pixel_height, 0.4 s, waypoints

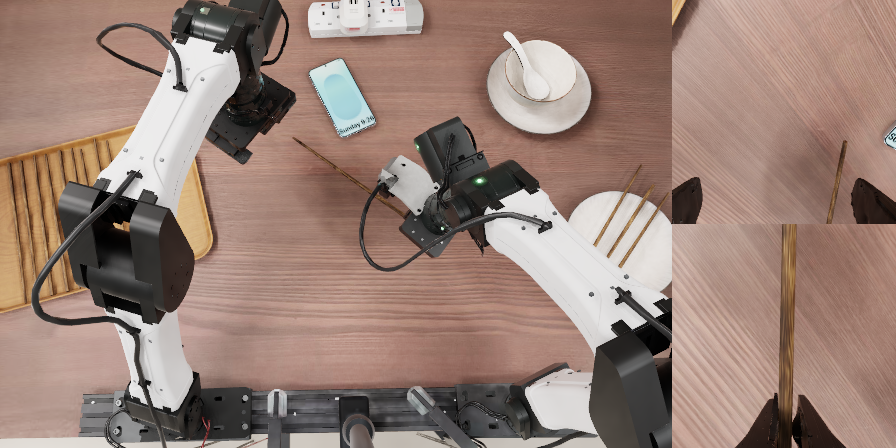R 111 806 252, -24 96 16, 62 3 78, 5. L -120 744 367, 2 100 1, 59 -2 80, 74. Camera 889, -1 95 30, 100 1 0

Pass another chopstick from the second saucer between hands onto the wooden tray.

R388206095504483503495 L284148119496487502505
